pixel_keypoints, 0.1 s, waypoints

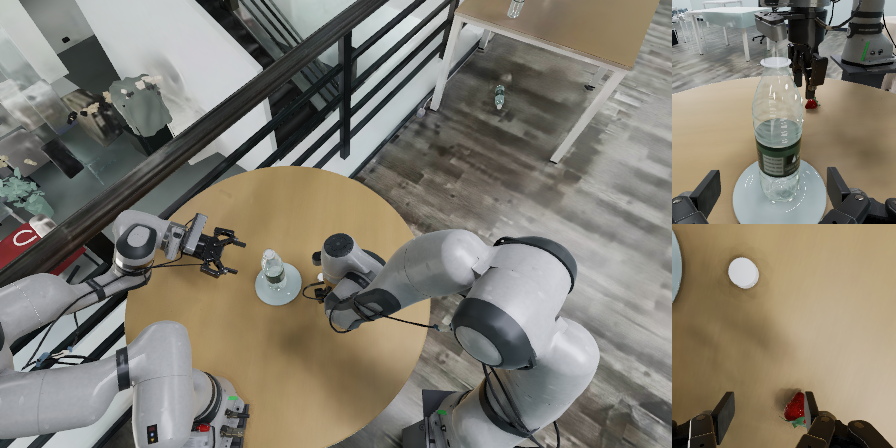R 10 235 1162, 1 53 85, 98 -18 10, 63. L -287 107 1153, 90 33 27, -15 84 -52, 89. Camera 1194, -1 -53 -85

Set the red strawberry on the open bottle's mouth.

R509599492496626493520618493 L368534500402579499411527502
